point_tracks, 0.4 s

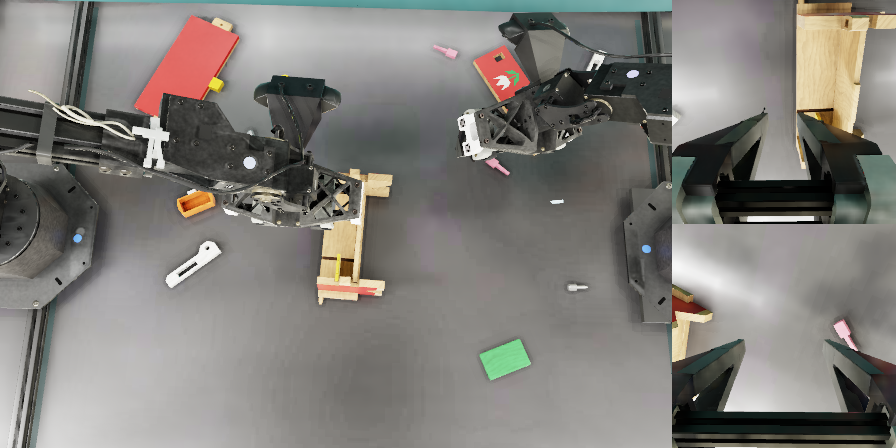R 194 -104 779, -38 12 92, 91 -15 40, 60. L -39 -17 729, 9 14 99, 99 7 -10, 21. Camera 812, -1 -25 -97
0: (547.7, 118.8, 0.669)
1: (458.1, 147.7, 0.763)
2: (507.2, 142.0, 0.795)
10: (287.9, 191.1, 0.610)
11: (320.5, 211.0, 0.727)
12: (287.6, 208.6, 0.731)

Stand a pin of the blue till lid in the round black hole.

0: (571.3, 67.3, 0.696)
1: (505.9, 105.0, 0.813)
2: (563.9, 114.1, 0.813)
10: (284.7, 191.9, 0.605)
11: (319.8, 212.0, 0.721)
12: (286.0, 209.5, 0.726)
